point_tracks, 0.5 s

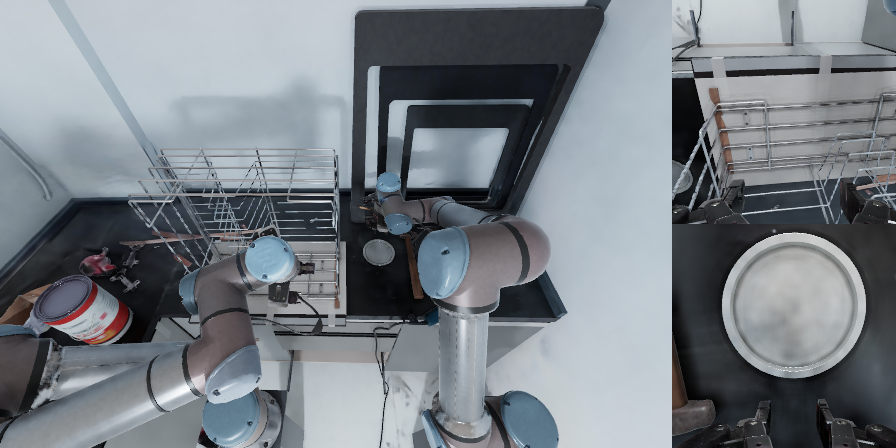R 185 27 1159, 5 52 85, -99 -11 13, 40. L -127 123 768, -5 21 98, -100 -7 -4, 78. Camera 945, -2 -65 -76
0: (383.6, 214.6, 1.056)
1: (388.3, 231.4, 1.155)
2: (373.6, 229.7, 1.162)
10: (283.7, 266.1, 0.651)
11: (271.5, 267.7, 0.766)
12: (307.4, 270.0, 0.770)

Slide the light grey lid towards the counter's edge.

0: (383.3, 216.5, 1.064)
1: (388.0, 233.1, 1.163)
2: (373.5, 231.4, 1.170)
10: (289.8, 279.0, 0.641)
11: (276.5, 278.3, 0.755)
12: (309.1, 281.1, 0.761)
